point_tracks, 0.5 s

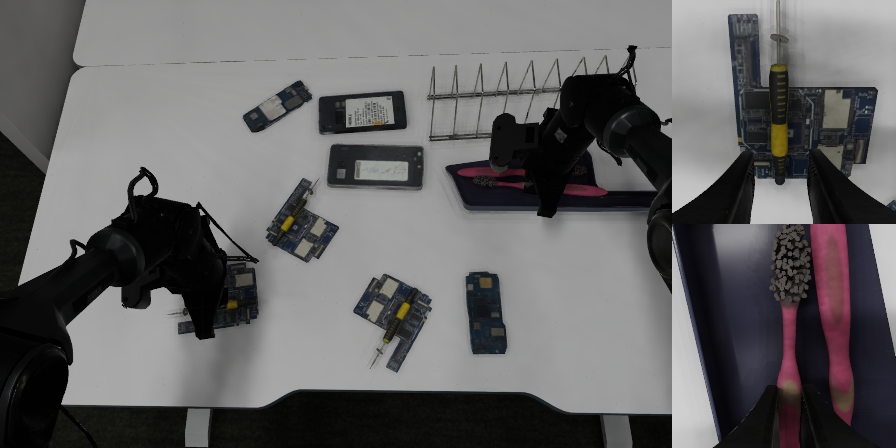R 293 -61 918, -3 38 92, 18 -91 38, 12. L -166 96 851, 8 43 90, -12 -89 44, 28. Camera 858, -8 -42 -91
0: (561.9, 143.2, 0.807)
1: (531.3, 192.8, 0.912)
2: (532.6, 173.9, 0.924)
10: (190.9, 260.7, 0.743)
11: (215.7, 277.1, 0.861)
12: (217.0, 309.7, 0.840)

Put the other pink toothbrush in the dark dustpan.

0: (556.9, 145.1, 0.811)
1: (526.6, 191.1, 0.917)
2: (527.3, 179.4, 0.925)
10: (190.9, 260.6, 0.743)
11: (215.7, 277.0, 0.861)
12: (217.0, 309.6, 0.840)
